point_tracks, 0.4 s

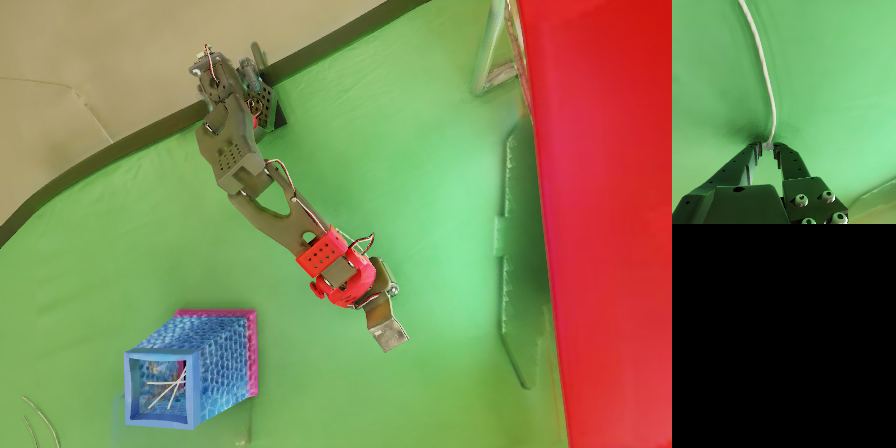R 79 92 673, 44 28 85, 82 -52 -25, 7. Camera 687, -23 0 -97
0: (358.9, 274.3, 0.570)
1: (385.4, 295.8, 0.676)
2: (402.3, 286.1, 0.669)

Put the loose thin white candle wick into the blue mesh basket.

0: (321.7, 269.4, 0.503)
1: (364.5, 302.0, 0.602)
2: (378.3, 294.6, 0.596)
